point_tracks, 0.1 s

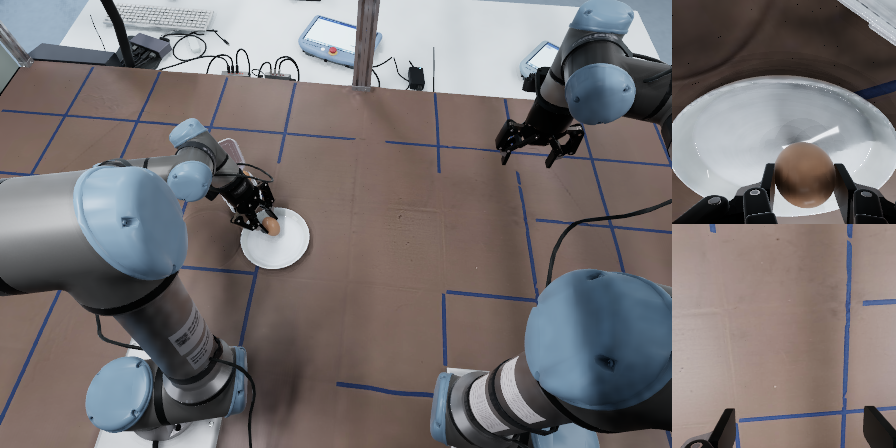R 404 -129 812, 3 57 82, 99 10 -10, 88. L -179 -2 1003, 46 62 64, 47 -78 42, 42. Camera 933, 1 -47 -88
0: (548.9, 119.2, 0.713)
1: (498.8, 162.0, 0.817)
2: (551.1, 166.0, 0.806)
10: (240.7, 192.8, 0.927)
11: (274.9, 214.4, 1.016)
12: (262.1, 232.6, 0.990)

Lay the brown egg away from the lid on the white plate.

10: (241.1, 193.7, 0.927)
11: (273.6, 217.6, 1.013)
12: (264.1, 231.1, 0.993)
